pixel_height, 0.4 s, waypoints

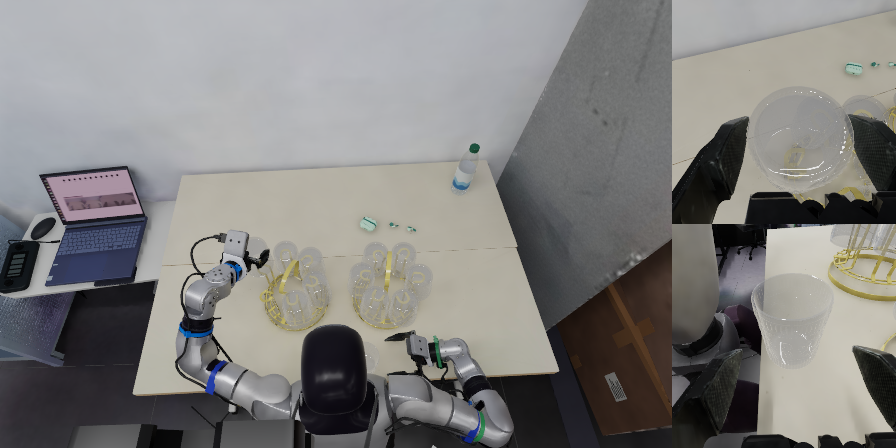R 114 1042 261, -93 37 -1, 0 2 100, 81. L -236 850 490, 25 52 82, 96 0 -29, 71. Camera 1128, -2 83 55, 100 3 0

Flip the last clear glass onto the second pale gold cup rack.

R367361058500500500501 L257255240500500500485
